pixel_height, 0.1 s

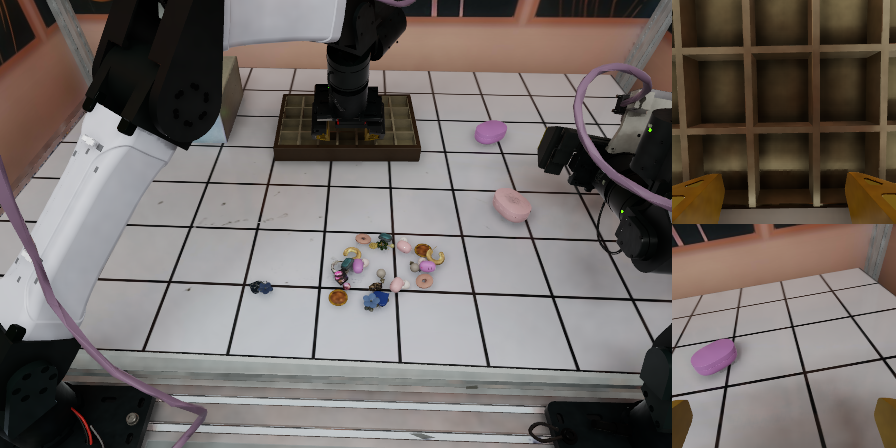R 358 367 501, 14 22 96, 98 11 -17, 93. L 17 425 615, 1 93 36, 100 -1 -1, 56. Camera 468, 0 72 69, 100 1 0

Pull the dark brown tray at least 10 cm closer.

R592145101 L346137035502500501501
